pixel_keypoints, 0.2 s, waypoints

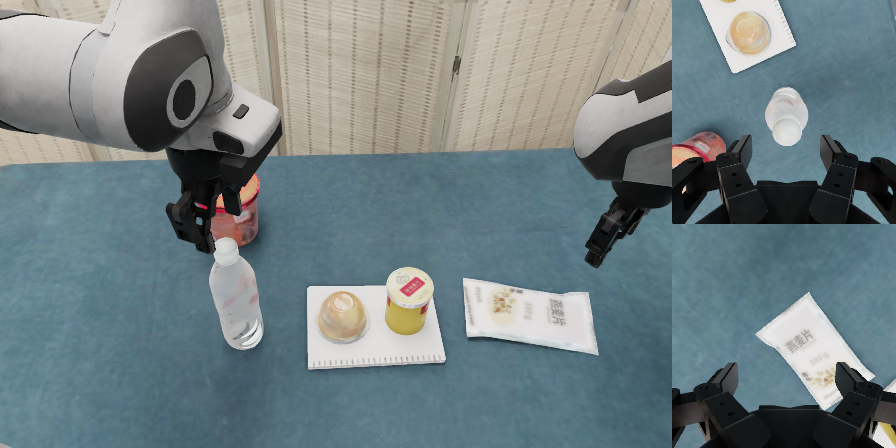R 391 29 784, 0 68 74, -74 49 -45, 85. L -147 1 693, 0 68 73, -36 69 -63, 61. Camera 767, 0 -68 -73

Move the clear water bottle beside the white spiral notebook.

R806438500792502502752560499 L330346441329514434376427461
